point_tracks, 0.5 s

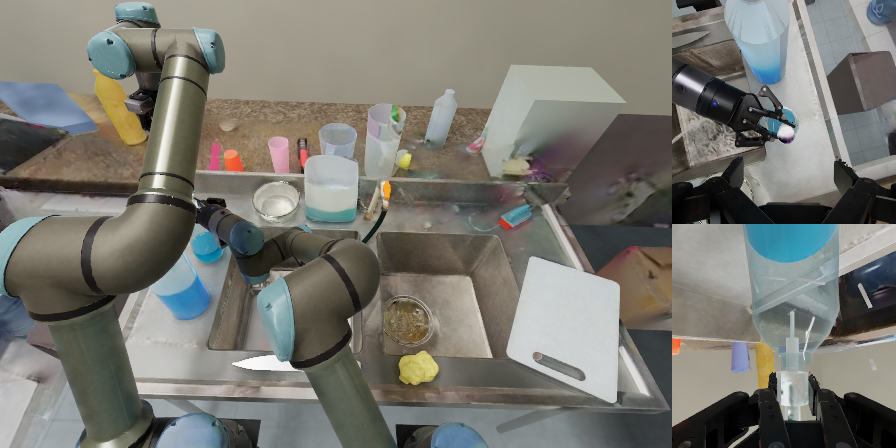R -437 -59 994, -74 -32 60, -67 47 -57, 31. L -422 -197 867, -7 73 68, -96 -24 16, 87. Camera 951, 3 -63 -77
0: (212.0, 216.6, 0.922)
1: (199.4, 200.9, 1.008)
2: (184.0, 208.3, 0.979)
10: (163.7, 105.4, 0.785)
11: (158.8, 145.5, 0.875)
12: (194.6, 153.9, 0.858)

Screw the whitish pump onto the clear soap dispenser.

0: (212.6, 219.2, 0.928)
1: (195.5, 205.7, 1.005)
2: (189.4, 208.6, 0.994)
10: (163.7, 105.4, 0.785)
11: (158.7, 145.5, 0.875)
12: (194.6, 153.9, 0.858)
